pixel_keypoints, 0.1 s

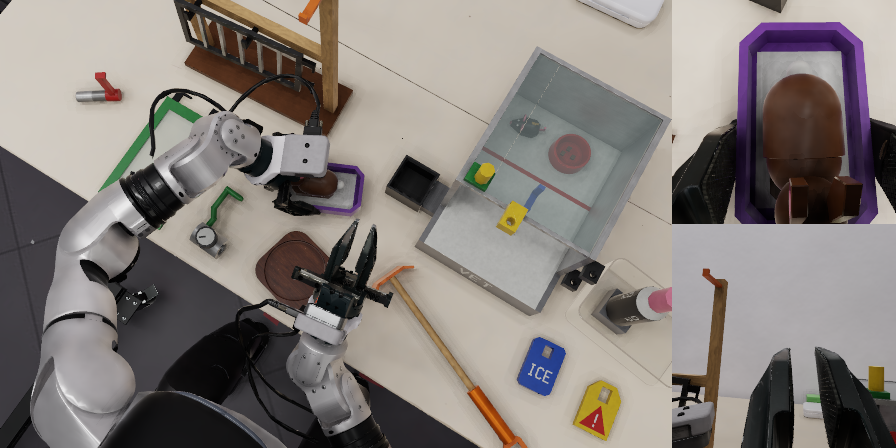R 28 9 666, 29 -87 -40, 91 38 -15, 15. L -26 -52 855, 64 27 72, -12 96 -25, 68. Camera 849, 0 -24 -97

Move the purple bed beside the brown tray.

R494647500509502500543523499 L427406498487477504492429492
